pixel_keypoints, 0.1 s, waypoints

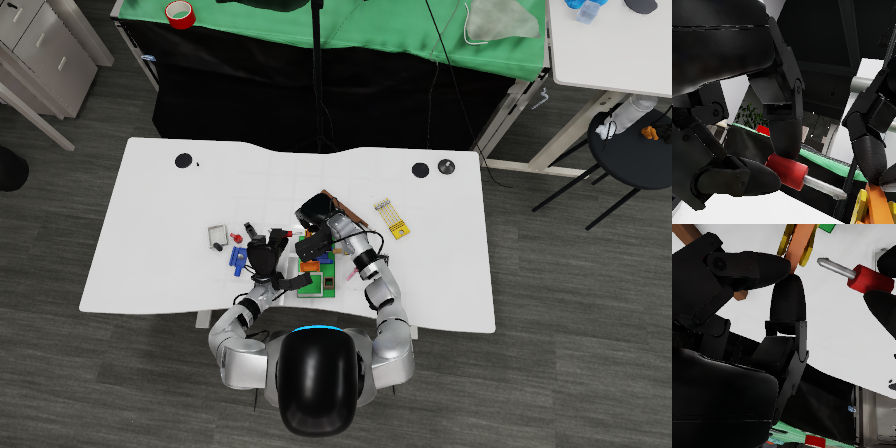R -73 7 1047, -15 35 92, -81 -58 9, 0, tips 6 84 128, 5 91 124, -42 45 65. L -149 33 1051, 21 -61 76, -4 78 63, 13, tips 16 -75 124, 14 -93 129, -36 -43 61. Camera 1091, 0 -36 -93

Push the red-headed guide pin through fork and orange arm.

R478480500477507500471500500t500500500 L434561500449521496448514504i500499500m500500500
